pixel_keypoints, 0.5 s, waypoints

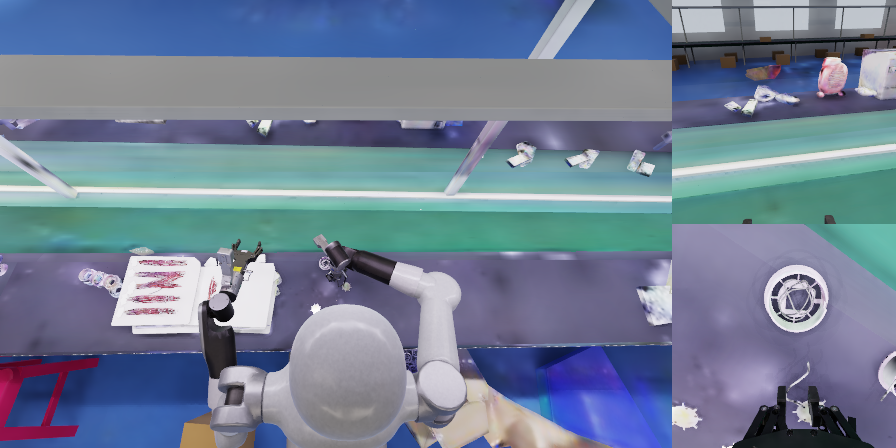R 2 220 1213, -1 44 90, 84 -47 25, 21. L -319 74 1069, 12 -72 68, 99 12 -4, 69. Camera 1224, 2 -45 -89

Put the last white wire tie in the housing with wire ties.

R509562501502579500507571502 L402571500
